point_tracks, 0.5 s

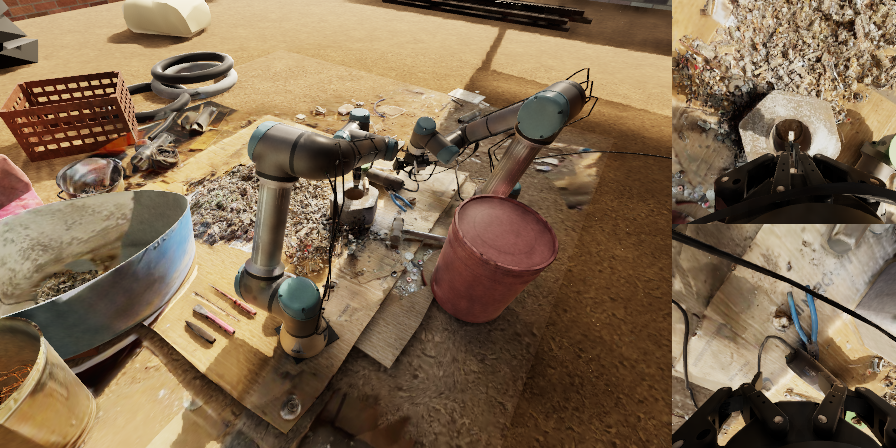R 318 -229 1610, -5 44 90, -99 12 -11, 88. L 84 -162 1499, 0 73 68, 3 -68 73, 8. Camera 1042, 0 -73 -68
0: (413.7, 156.3, 1.503)
1: (418.7, 171.5, 1.616)
2: (395.5, 173.9, 1.604)
10: (357.4, 160.5, 1.417)
11: (356.1, 183.1, 1.509)
12: (356.2, 187.2, 1.489)

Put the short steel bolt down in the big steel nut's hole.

0: (413.7, 156.3, 1.503)
1: (418.7, 171.5, 1.617)
2: (395.5, 173.9, 1.605)
10: (355.7, 167.1, 1.440)
11: (354.5, 189.5, 1.529)
12: (354.6, 192.5, 1.514)
